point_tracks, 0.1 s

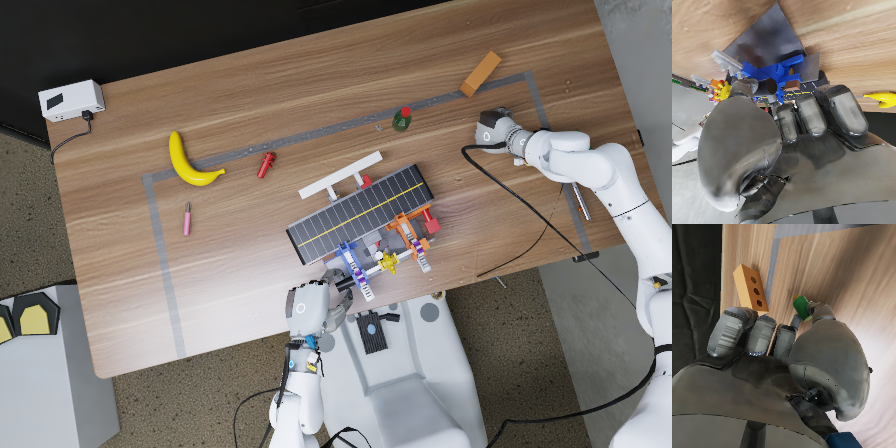R 401 -228 1116, 51 -46 73, 84 46 -29, 18, tips -59 -150 228, -57 -175 227, -28 -145 132, -7 -147 129, 13 -153 122. L 20 133 990, 43 -15 89, -48 -88 8, 19, tips -65 153 216, -66 183 218, -33 152 123, -12 154 120, 8 159 113. Camera 1133, 0 -11 -99
0: (486.1, 147.9, 1.029)
1: (491.8, 128.2, 1.122)
2: (506.4, 134.3, 1.111)
3: (-0.059, -0.150, 0.228)
4: (-0.057, -0.175, 0.227)
5: (-0.028, -0.145, 0.132)
6: (-0.007, -0.147, 0.129)
7: (0.013, -0.153, 0.122)
10: (320.1, 301.7, 0.883)
11: (341.1, 276.9, 0.991)
12: (349.6, 292.7, 0.988)
13: (-0.065, 0.153, 0.216)
14: (-0.066, 0.183, 0.218)
15: (-0.033, 0.152, 0.123)
16: (-0.012, 0.154, 0.120)
17: (0.008, 0.159, 0.113)

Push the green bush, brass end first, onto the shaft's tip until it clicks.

0: (490.6, 146.1, 1.007)
1: (496.9, 129.1, 1.102)
2: (504.7, 132.5, 1.097)
10: (320.6, 301.7, 0.885)
11: (343.6, 281.1, 0.993)
12: (348.0, 289.2, 0.992)
13: (-0.065, 0.152, 0.216)
